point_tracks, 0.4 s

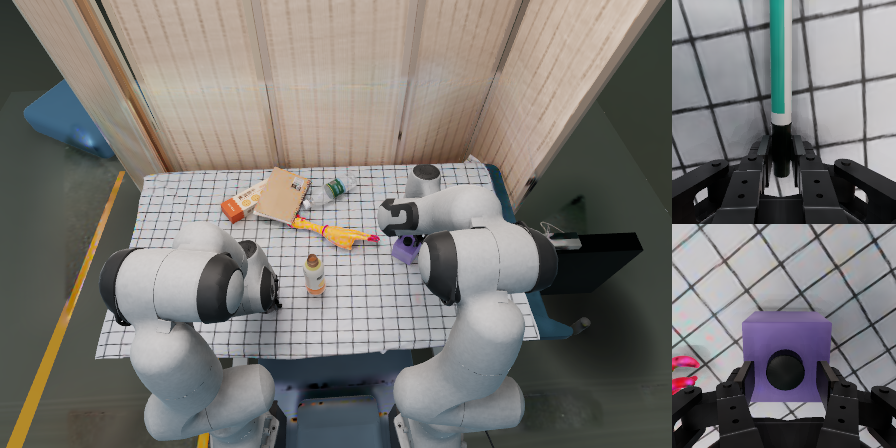R 235 47 1314, 1 56 83, 82 47 -32, 46. L -195 249 1276, 11 57 82, 15 -82 55, 15. Camera 1219, -1 -56 -83
0: (414.2, 217.4, 1.214)
1: (399.6, 233.6, 1.325)
2: (417.6, 243.5, 1.303)
10: (264.3, 286.4, 1.177)
11: (275.3, 298.0, 1.285)
12: (272.7, 308.3, 1.266)

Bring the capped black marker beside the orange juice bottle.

0: (415.6, 212.8, 1.195)
1: (400.8, 229.6, 1.305)
2: (419.0, 239.6, 1.284)
10: (264.4, 286.0, 1.178)
11: (274.7, 299.9, 1.282)
12: (273.2, 305.7, 1.271)
